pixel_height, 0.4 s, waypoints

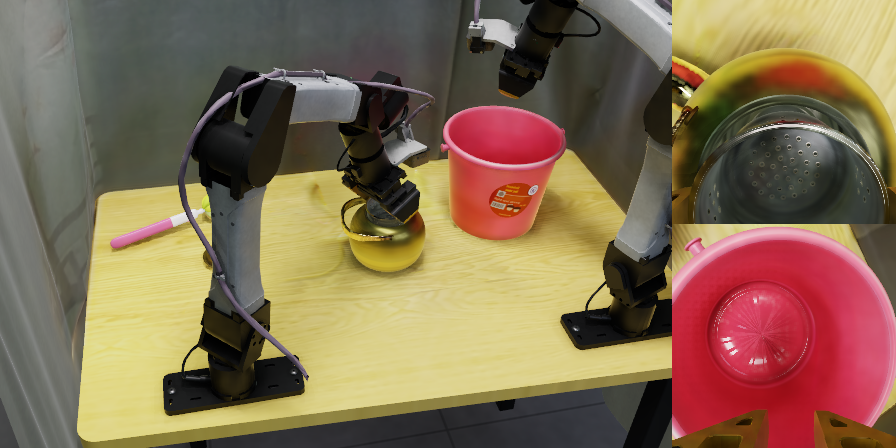R 284 573 1111, -21 93 32, 35 -23 91, 17. L 84 743 1013, 29 94 19, 64 -4 -77, 73. Camera 852, 0 61 79, 100 0 0

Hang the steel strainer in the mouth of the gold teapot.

R509086279500500500501 L390202110496502513495
